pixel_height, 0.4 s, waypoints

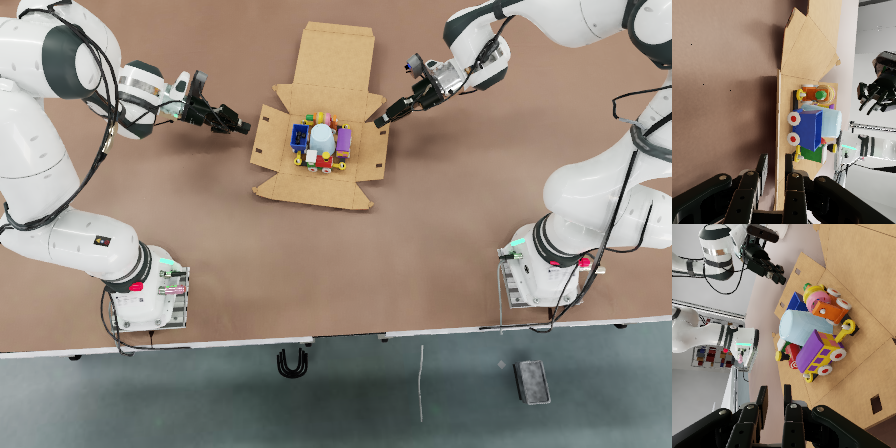R 103 1005 609, -85 36 -38, 21 90 39, 19. L -278 1078 638, 88 46 -12, 46 -89 -7, 21. Camera 1139, -1 95 31, 100 1 0

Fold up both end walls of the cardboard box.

R393132107476524483501 L245128062500500500499
